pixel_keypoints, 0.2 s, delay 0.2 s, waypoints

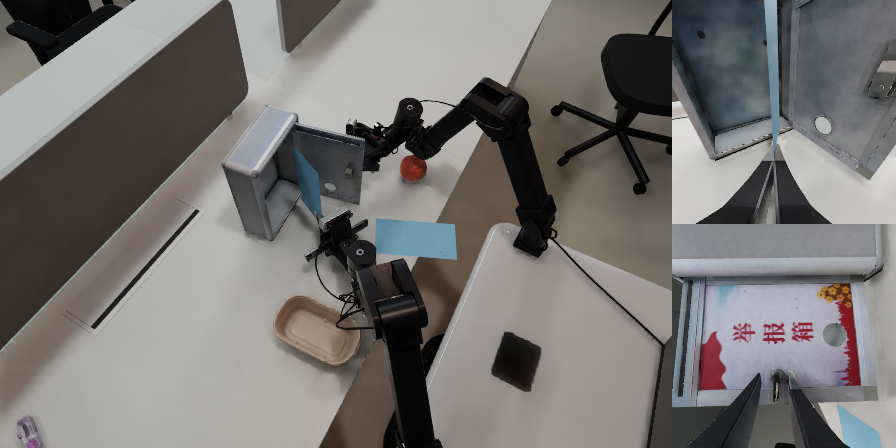R 43 -144 1056, -75 56 -35, 1 54 84, 30. L -39 -15 1053, -55 -69 46, 83 -47 29, 1. Camera 956, 0 -53 -85

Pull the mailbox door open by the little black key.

R552376500518401497517424503 L496510542473459540467463542
